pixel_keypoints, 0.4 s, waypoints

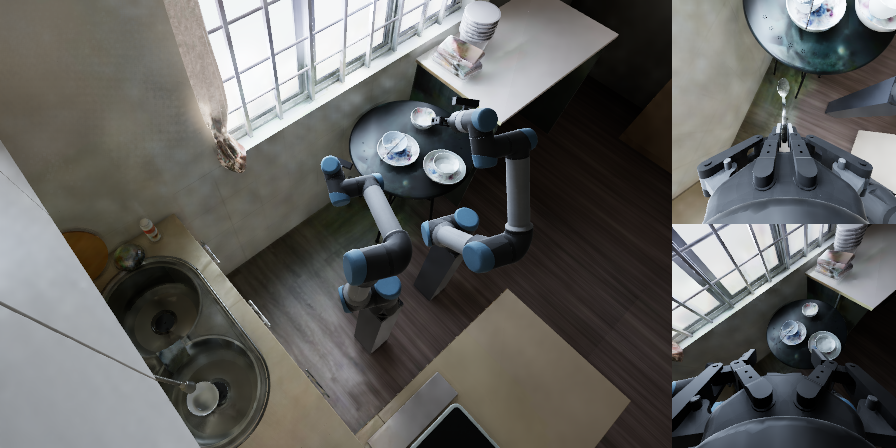R 413 -385 1645, -22 -18 96, 97 6 24, 85. L 20 -172 1971, 15 21 97, 90 38 -22, 9. Camera 1886, 2 -49 -87

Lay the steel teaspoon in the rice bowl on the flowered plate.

R623348500 L528425521534441518532438517
